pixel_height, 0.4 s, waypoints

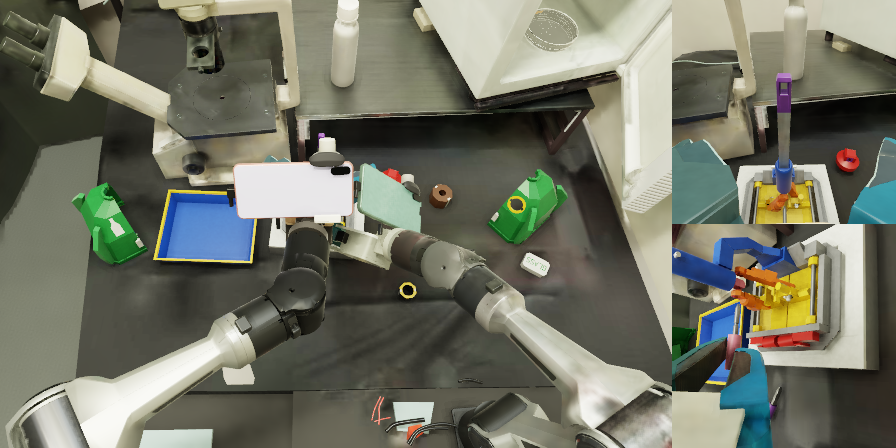R 8 723 362, -53 65 54, 76 65 -3, 9. L 6 609 428, 7 33 94, 100 -1 -8, 9. Camera 846, 4 89 46, 100 -5 0

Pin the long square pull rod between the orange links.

R319226123500500500493 L321161235499499500493
